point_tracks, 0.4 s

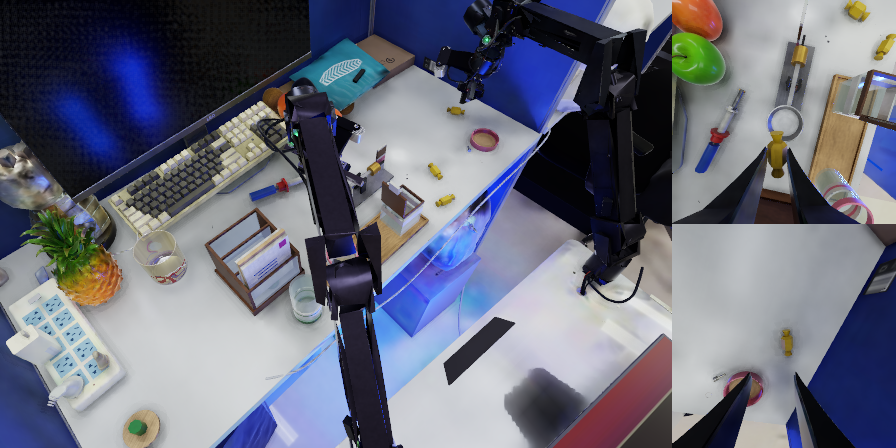R 322 -326 1039, -11 37 92, 34 -86 38, 40. L -12 -91 850, 18 27 95, 84 45 -29, 21. Camera 766, 0 -56 -83
0: (485.7, 58.8, 0.928)
1: (461.7, 103.0, 1.027)
2: (466.9, 85.2, 1.051)
10: (317.4, 154.6, 0.736)
11: (338.7, 183.9, 0.844)
12: (322.0, 175.5, 0.856)

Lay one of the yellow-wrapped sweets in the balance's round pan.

0: (486.0, 59.2, 0.936)
1: (462.9, 102.6, 1.037)
2: (468.0, 84.8, 1.058)
10: (325.0, 155.8, 0.758)
11: (342.8, 183.1, 0.867)
12: (331.8, 177.1, 0.875)
